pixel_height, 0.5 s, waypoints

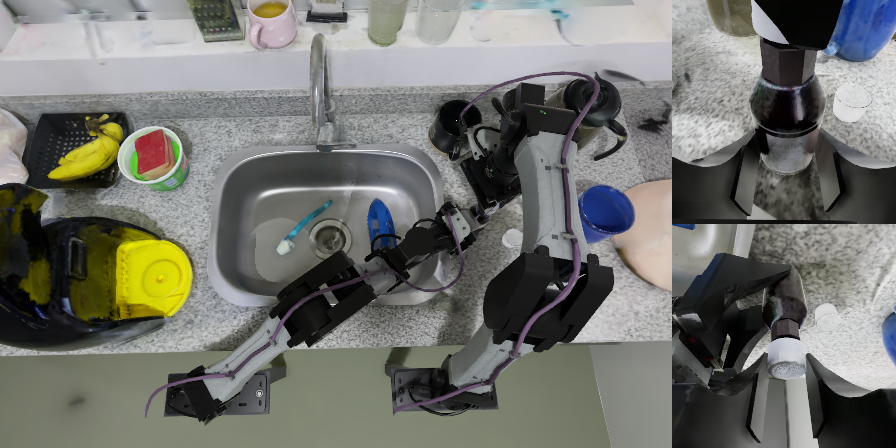R 302 698 276, 4 100 6, 93 -6 37, 32. L 302 801 278, 87 -3 48, 48 0 -88, 47. Camera 1001, -1 95 32, 100 1 0

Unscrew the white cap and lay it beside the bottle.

R491202312504499501468 L472221199500500500455
